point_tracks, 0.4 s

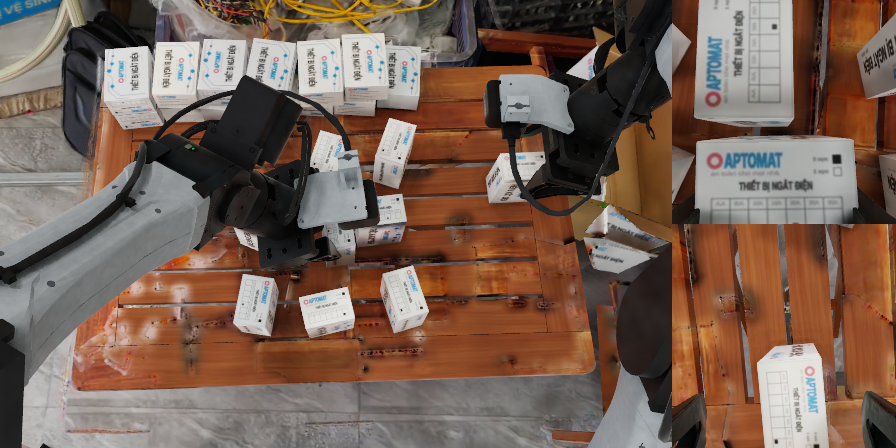R 213 -70 667, -37 37 85, 3 -91 41, 77. L -10 9 684, 53 23 82, 13 93 -35, 50. Camera 703, 0 -33 -95
0: (611.3, 102.1, 0.564)
1: (533.5, 200.2, 0.647)
2: (524.8, 123.6, 0.687)
10: (260.2, 205.2, 0.586)
11: (331.4, 261.9, 0.672)
12: (323.7, 203.7, 0.696)

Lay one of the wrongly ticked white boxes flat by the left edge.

0: (615.1, 103.0, 0.530)
1: (524.2, 199.5, 0.616)
2: (530.3, 120.3, 0.655)
10: (260.8, 178.0, 0.520)
11: (329.0, 229.2, 0.616)
12: (325.6, 203.0, 0.627)
